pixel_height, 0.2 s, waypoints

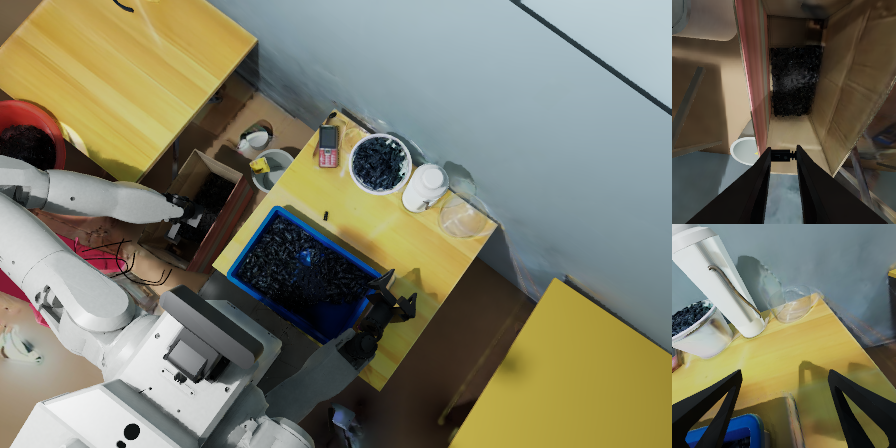R 194 1357 42, 57 38 73, 67 30 -68, 89. L -429 1580 276, 2 99 11, -90 -3 44, 26. Camera 1962, 1 99 15, 100 -1 0

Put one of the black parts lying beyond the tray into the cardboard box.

R402283607500500500501 L191216313501505498494
